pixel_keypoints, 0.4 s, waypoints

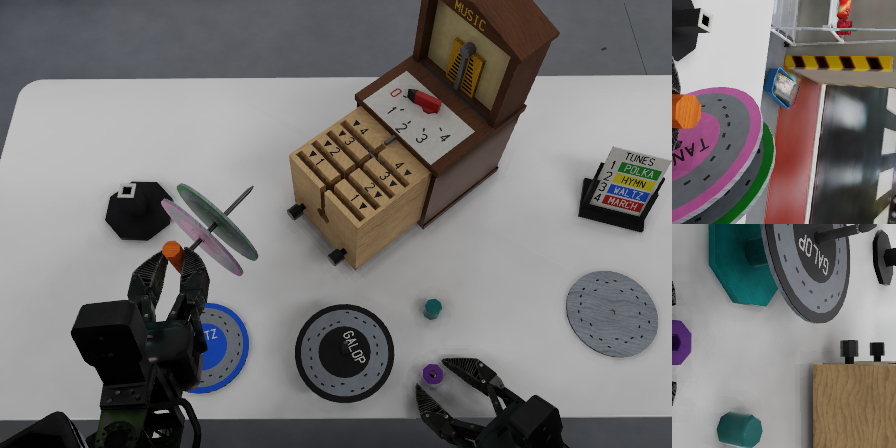R 134 209 837, -57 -40 72, 76 -58 28, 47. L -186 40 705, -6 -67 74, 99 -11 -2, 20. Camera 858, -1 -44 -90

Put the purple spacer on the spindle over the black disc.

R662810501590735509602718494 L325676500350549500332553500
